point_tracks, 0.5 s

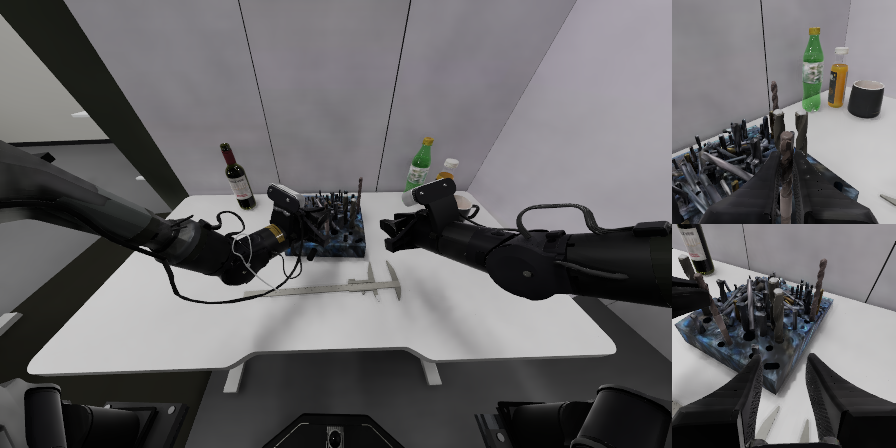R 119 -4 398, -45 -21 87, 87 -34 36, 32. L -29 -26 448, 62 -39 68, 77 46 -43, 9. Camera 456, 0 -73 -68
0: (446.4, 237.5, 0.294)
1: (382.8, 226.2, 0.389)
2: (401.4, 217.9, 0.408)
10: (282.9, 234.9, 0.366)
11: (328.3, 215.7, 0.442)
12: (319.2, 210.4, 0.454)

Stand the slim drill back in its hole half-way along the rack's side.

0: (446.4, 237.3, 0.294)
1: (382.7, 226.1, 0.389)
2: (401.4, 217.8, 0.408)
10: (281.0, 244.4, 0.382)
11: (323.0, 224.5, 0.463)
12: (316.9, 221.1, 0.472)
